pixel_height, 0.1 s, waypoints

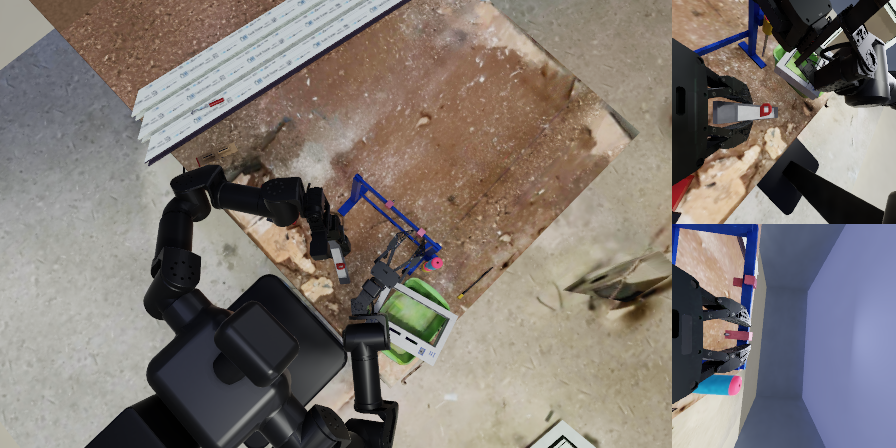R 231 1220 195, 64 -16 76, 76 -7 -65, 35. L 9 1346 157, 24 87 -43, -97 23 -8, 33. Camera 1492, 0 98 18, 100 0 0

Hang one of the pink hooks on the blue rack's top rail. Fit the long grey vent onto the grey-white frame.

R417237270499501500501 L338255146499499500467
